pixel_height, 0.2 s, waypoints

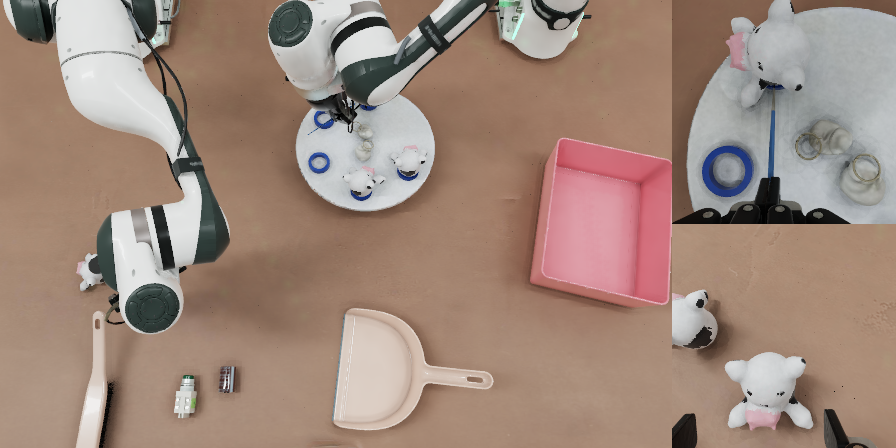R -399 949 228, -39 85 34, 79 13 60, 84. L -21 899 564, 16 97 18, 74 0 -67, 3. Camera 1047, -2 94 34, 100 2 0

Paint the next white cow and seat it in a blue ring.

R148277098500500500501 L336114150500500500497
